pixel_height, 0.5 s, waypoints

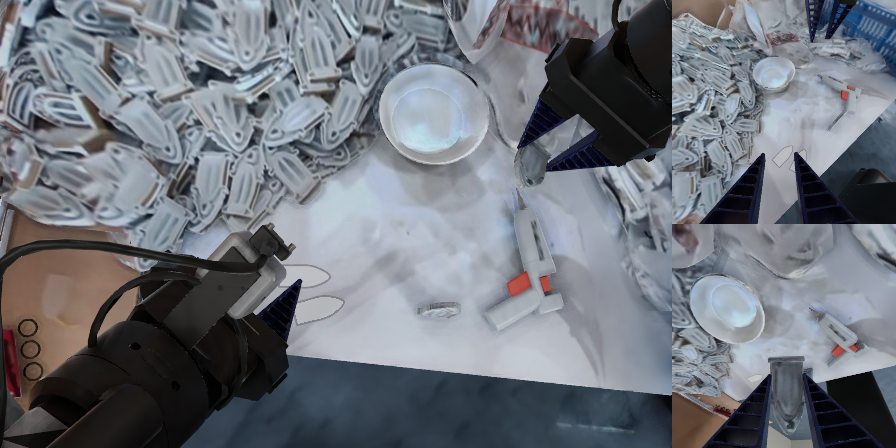R 293 693 235, -27 96 -12, 79 15 -59, 32. L 46 647 106, 58 57 58, 72 -3 -69, 31. Camera 832, 14 97 22, 99 -14 0

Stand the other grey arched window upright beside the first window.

R517151154492500509489 L280273184500500500499
